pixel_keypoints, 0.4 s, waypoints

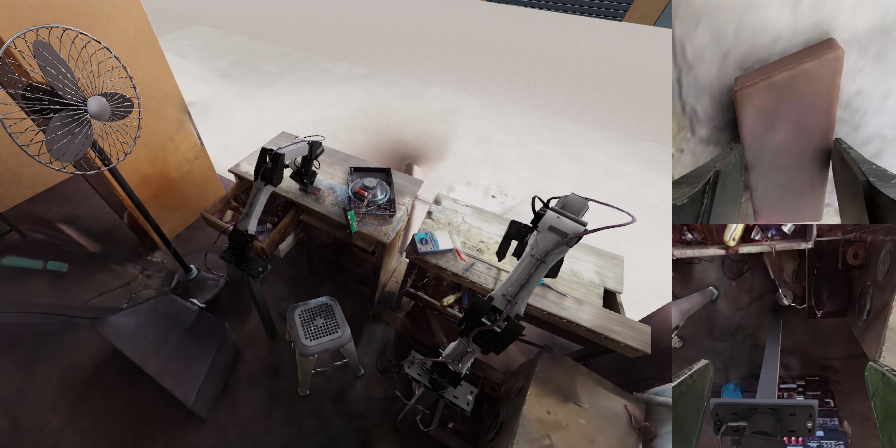R 495 110 812, 25 29 92, 84 41 -36, 87. L -138 -181 1475, -25 51 82, 44 -69 57, 49. Camera 982, 0 -68 -74

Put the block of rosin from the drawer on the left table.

R697549506662547506702575505 L475420494474436499463454483
